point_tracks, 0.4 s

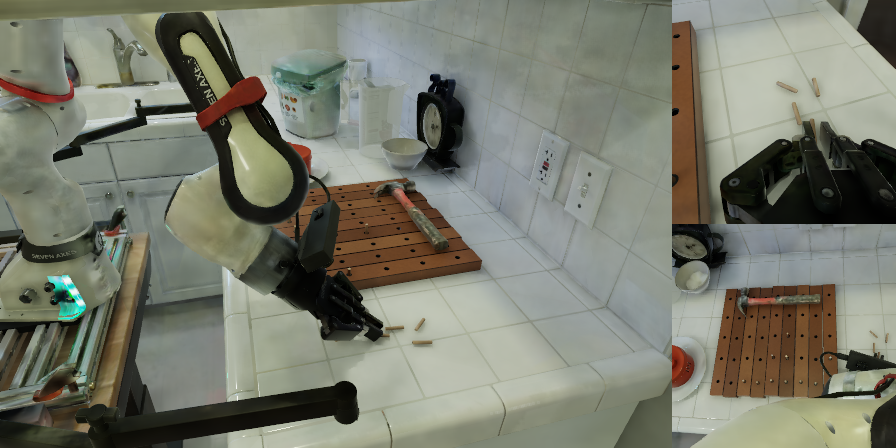R 57 159 670, 79 55 27, -7 52 -85, 15. Camera 500, 0 -86 -52
0: (309.9, 288.0, 0.638)
1: (373.2, 320.4, 0.685)
2: (373.2, 336.7, 0.655)

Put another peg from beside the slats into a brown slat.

0: (311.1, 289.4, 0.640)
1: (374.0, 321.8, 0.686)
2: (374.1, 338.1, 0.657)
